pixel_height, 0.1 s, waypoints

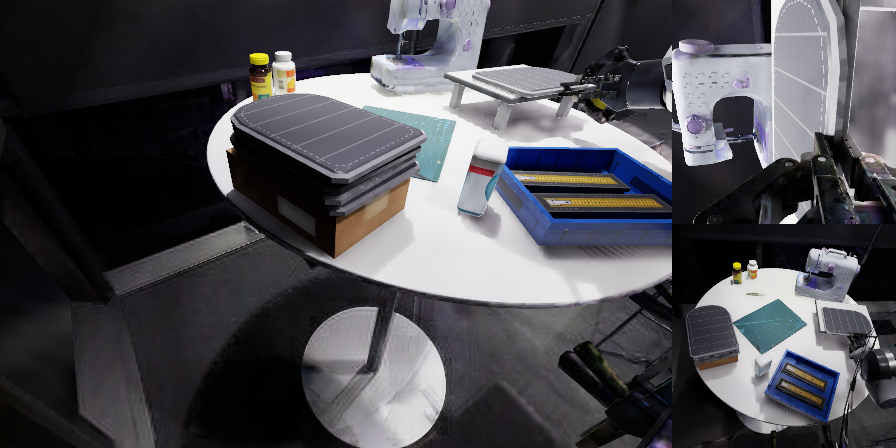R 476 183 679, -42 32 85, 13 95 -29, 14. Camera 273, 2 63 78, 100 -4 0

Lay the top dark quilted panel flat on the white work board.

R567089089500500500486
